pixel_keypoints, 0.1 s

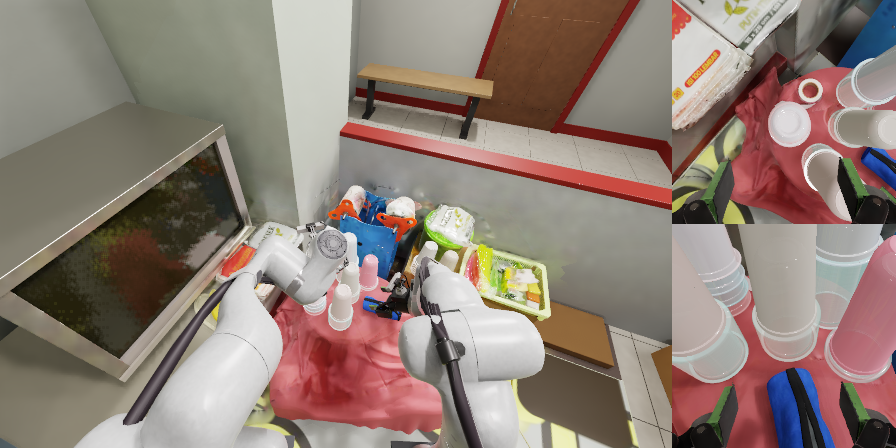R 157 289 1116, -69 6 72, 55 -60 58, 88. L -72 142 931, -19 28 94, 94 -24 26, 87. Camera 1111, 1 -69 -73

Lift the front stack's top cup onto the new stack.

R566616500 L482557499495559499461573499
